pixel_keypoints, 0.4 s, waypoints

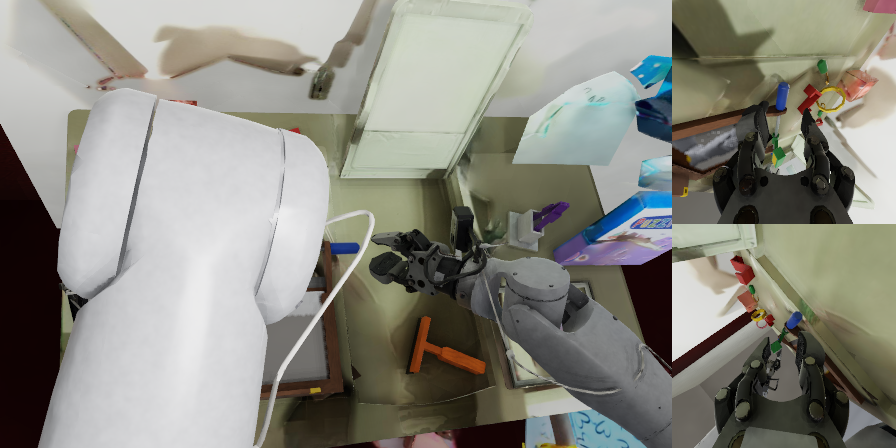R 64 39 890, -80 -27 54, 5 86 50, 36. L -229 45 807, -19 -13 97, -15 -98 -16, 42. Camera 866, 24 -36 -90

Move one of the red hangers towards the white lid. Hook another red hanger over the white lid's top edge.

R601543478529488483538529496 L333535513331477511360559514
